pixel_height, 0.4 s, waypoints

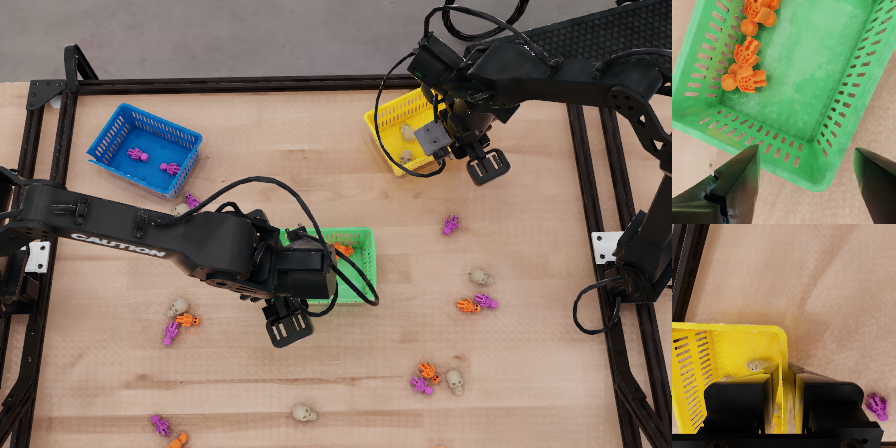R 178 956 502, -5 99 13, 45 14 -88, 5. L -84 917 263, 18 97 19, 40 10 -91, 42. Camera 1006, -1 93 36, 100 1 0

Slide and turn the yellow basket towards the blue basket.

R439158050500520500495 L270270107501453479501
